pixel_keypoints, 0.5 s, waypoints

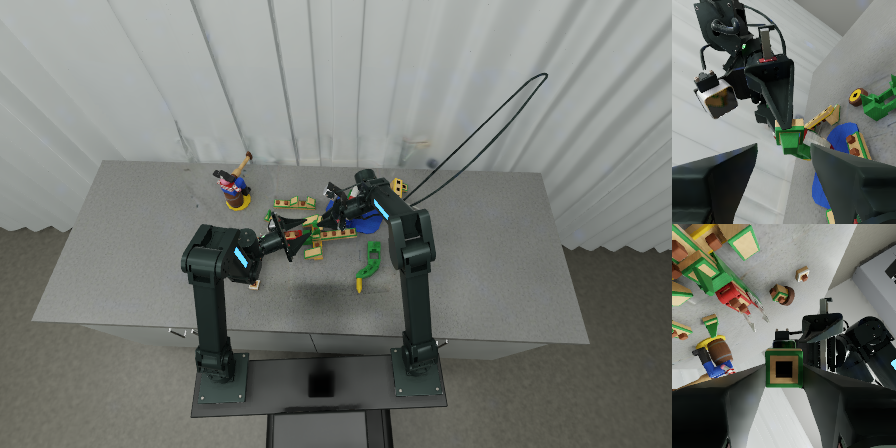R -45 -7 1060, -88 35 33, -10 53 -84, 31. L -92 12 1045, 89 -39 24, 22 82 53, 48. Camera 1137, -1 -46 -89

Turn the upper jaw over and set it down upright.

R520474499487491493484500505 L440528506479520509472489505
